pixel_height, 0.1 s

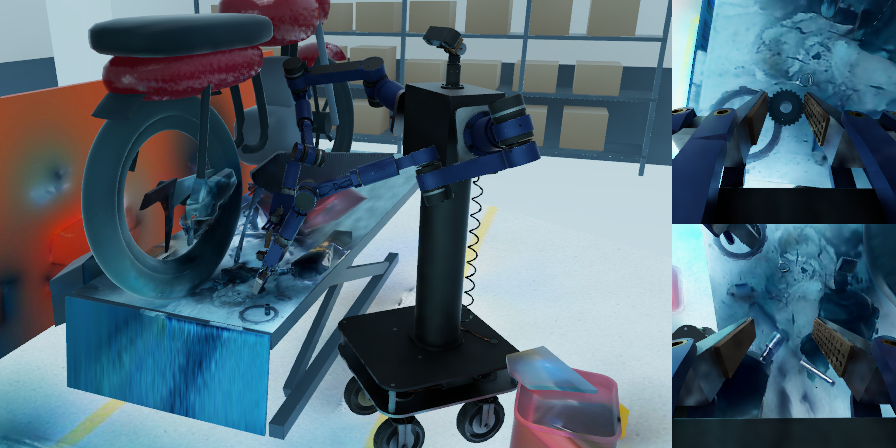R -201 773 1887, -22 90 -38, -86 0 50, 57. L -237 827 1710, -46 88 12, 27 1 96, 37. Camera 891, 0 34 94, 100 0 0

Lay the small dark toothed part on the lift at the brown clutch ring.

R275248118500500500502 L258288062500491501463
